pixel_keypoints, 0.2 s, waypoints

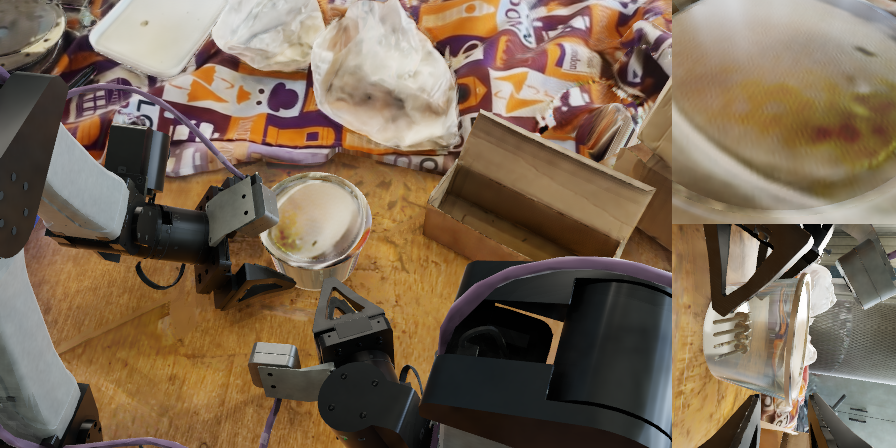R -1 74 754, -28 -67 68, -9 -69 -72, 24. L -65 29 851, 85 15 50, 17 83 -54, 81. Camera 760, 0 -53 -85

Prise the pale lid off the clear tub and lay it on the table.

R528743512497613509495575514 L340516500446584509437496494
